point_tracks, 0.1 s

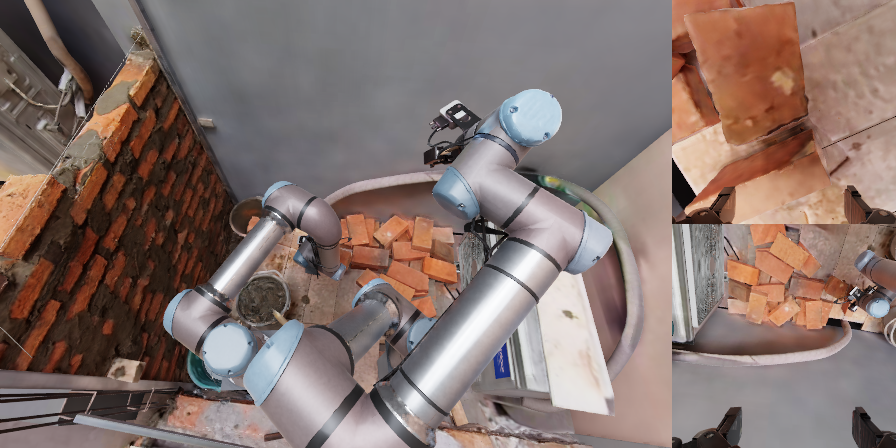R 269 -147 733, 1 -1 100, -100 4 1, 88. L -94 128 1609, -8 31 95, -58 76 -30, 88. Camera 1615, -1 -49 -87
0: (472.5, 149.7, 0.613)
1: (473.4, 160.3, 0.733)
2: (427.6, 162.2, 0.734)
10: (318.3, 243.0, 1.495)
11: (311.4, 257.2, 1.592)
12: (323.9, 240.9, 1.625)

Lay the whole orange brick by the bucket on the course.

0: (472.5, 149.7, 0.613)
1: (473.5, 160.3, 0.733)
2: (427.6, 162.2, 0.734)
10: (318.1, 243.4, 1.505)
11: (310.8, 254.6, 1.611)
12: (325.8, 240.3, 1.632)
